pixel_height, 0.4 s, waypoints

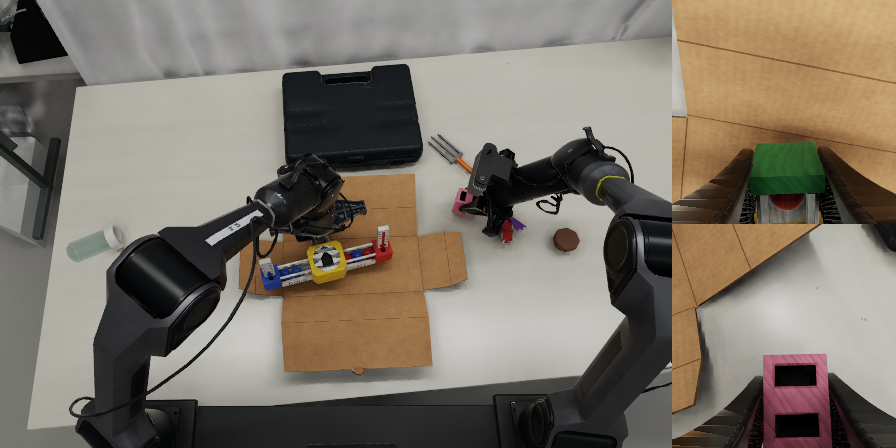R 230 813 393, -51 84 16, 31 0 95, 30. L -46 813 335, -3 100 7, 97 1 25, 32. Camera 868, -2 92 39, 100 2 0

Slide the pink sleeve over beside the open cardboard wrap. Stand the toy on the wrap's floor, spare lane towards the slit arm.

R468200054501500502470 L348236045500524499468
